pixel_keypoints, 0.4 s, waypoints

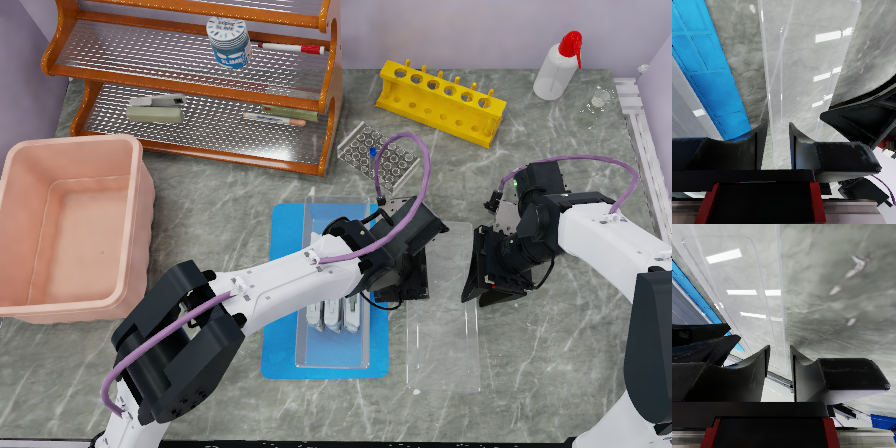R 225 114 851, -38 38 84, 92 23 31, 31. L 122 114 853, 39 16 91, 92 -10 -38, 34. Camera 845, -3 -42 -91

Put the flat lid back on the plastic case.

R671569512609598511638607512 L568605512604608511569612512
